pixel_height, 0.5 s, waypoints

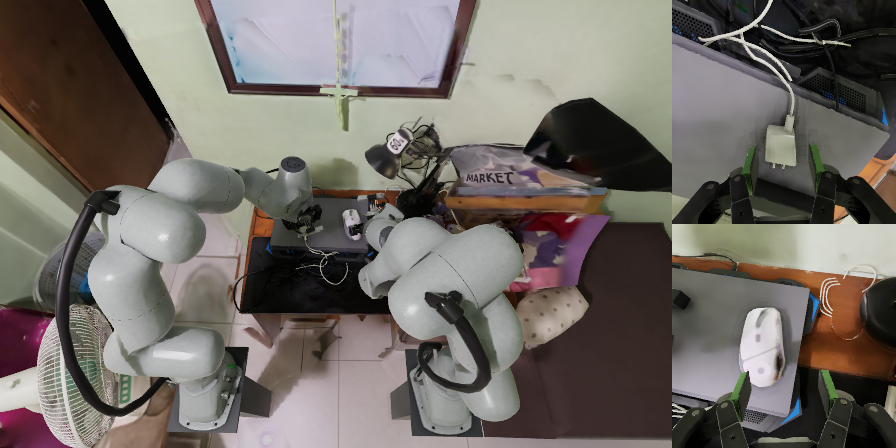R 98 1034 613, -11 79 60, 98 1 17, 73. L -122 1080 632, 0 100 -1, -92 0 -38, 56. Camera 1170, -1 86 51, 100 1 0

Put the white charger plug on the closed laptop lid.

R366225136500499501500 L281215196502499500499
